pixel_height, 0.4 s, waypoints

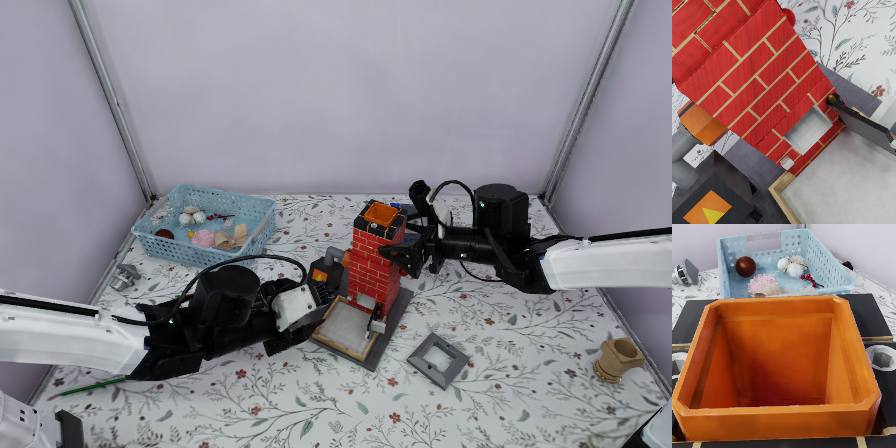R 106 475 533, -85 26 46, 48 1 88, 91. L -46 525 416, 69 41 60, 37 52 -77, 56. Camera 678, 0 64 77, 100 1 0

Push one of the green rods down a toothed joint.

R422230235510490513501 L266326126472496533494
